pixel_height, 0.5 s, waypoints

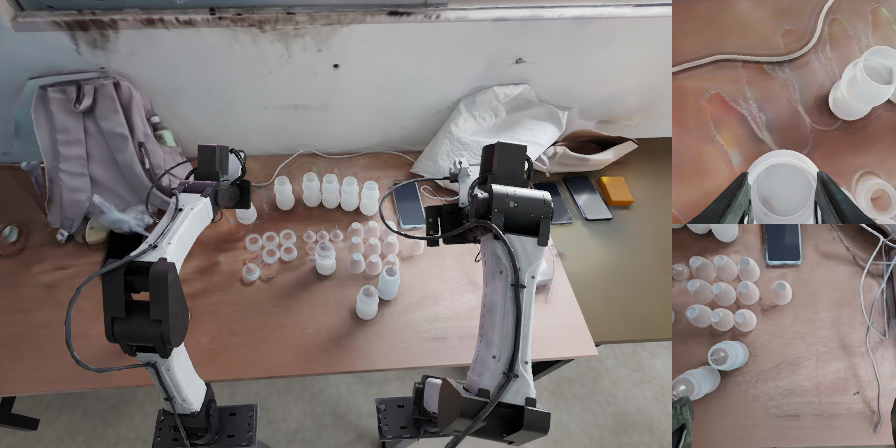R 216 608 393, 0 88 48, 100 -2 4, 98. L -245 768 599, 5 77 64, 100 1 -8, 32. Camera 933, -1 83 55, 100 1 0

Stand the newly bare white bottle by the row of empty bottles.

R459227325500500500500 L254190129498504500495
